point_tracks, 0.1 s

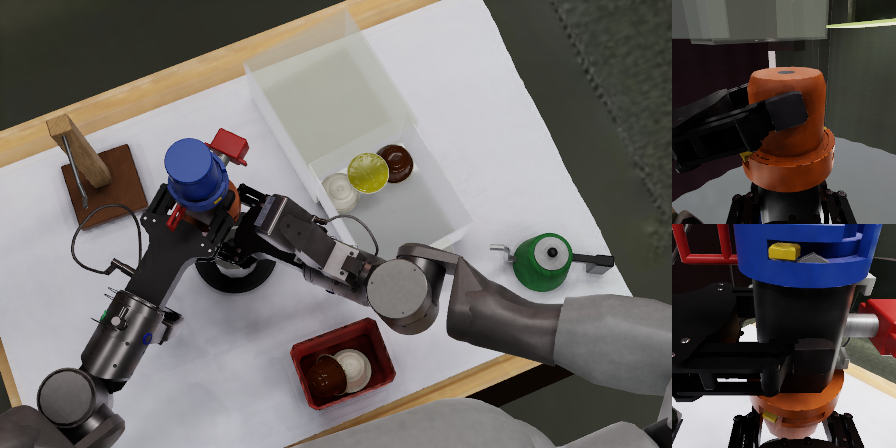R -144 -10 1111, -86 -34 39, 45 -87 23, 52. L -146 -36 1027, 45 -86 23, -89 -44 11, 48. Camera 1214, 0 -26 -97
0: (300.1, 250.6, 1.064)
1: (201.8, 241.4, 1.103)
2: (230.4, 189.7, 1.119)
10: (151.2, 286.8, 1.000)
11: (178.0, 178.7, 1.031)
12: (231.7, 205.1, 1.023)

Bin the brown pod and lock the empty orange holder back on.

0: (300.2, 251.6, 1.064)
1: (204.9, 237.2, 1.104)
2: (227.7, 196.0, 1.117)
10: (151.3, 286.9, 1.000)
11: (184.1, 181.7, 1.030)
12: (226.3, 202.6, 1.024)
